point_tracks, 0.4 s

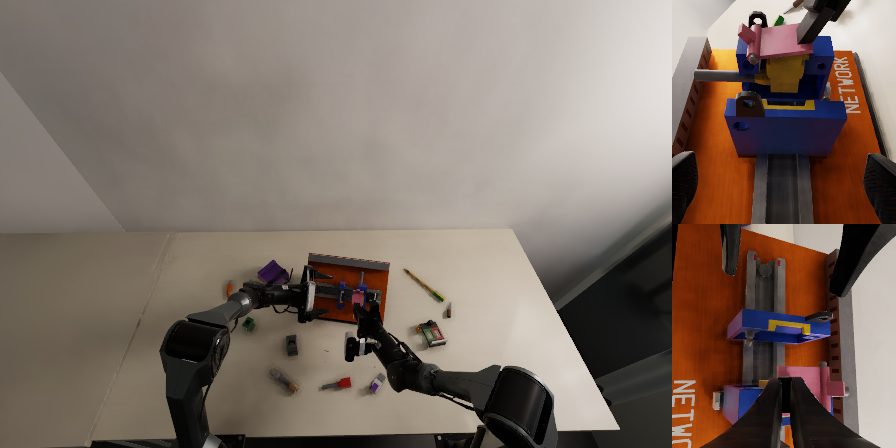R 62 248 835, -40 -39 83, 6 -92 -40, 7. L -31 211 887, 85 11 52, -12 99 -3, 96. Camera 926, 2 -67 -74
0: (380.2, 341.9, 0.736)
1: (357.5, 315.2, 0.841)
2: (358.4, 307.6, 0.830)
10: (288.6, 294.5, 0.825)
11: (323.5, 313.4, 0.885)
12: (328.0, 274.9, 0.888)

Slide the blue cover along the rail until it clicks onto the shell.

0: (381.9, 342.1, 0.735)
1: (358.9, 314.6, 0.838)
2: (359.6, 308.9, 0.830)
10: (288.6, 294.4, 0.824)
11: (323.5, 313.4, 0.885)
12: (328.1, 274.7, 0.888)
